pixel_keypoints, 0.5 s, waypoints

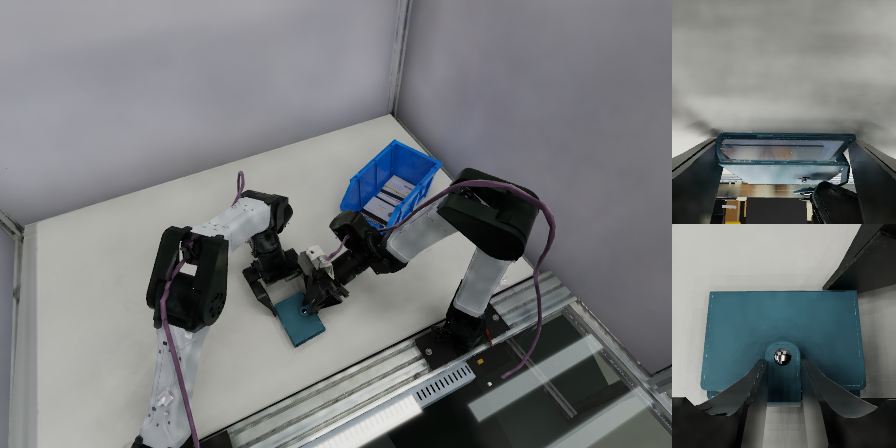R -58 178 843, -79 61 0, -51 -67 54, 21. L -107 176 883, 17 80 57, 86 -41 31, 78. Camera 815, 0 -62 -79

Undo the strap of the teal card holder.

R517569497477628496470611489 L440556500470601498437627503
